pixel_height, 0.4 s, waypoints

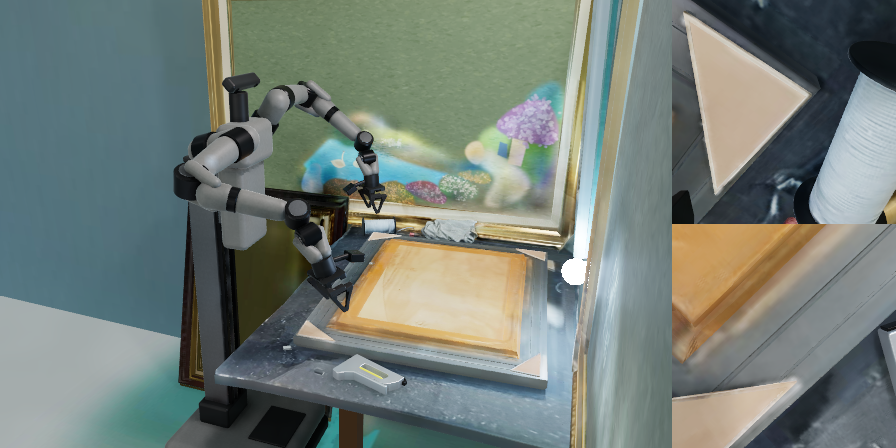R 0 707 1360, 29 95 9, 48 -6 -88, 89. L 140 708 2120, 8 100 2, -36 1 93, 74. Camera 847, 0 34 94, 100 0 0

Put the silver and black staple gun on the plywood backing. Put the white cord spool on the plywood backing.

R344319115504567488500 L377208124501523499501
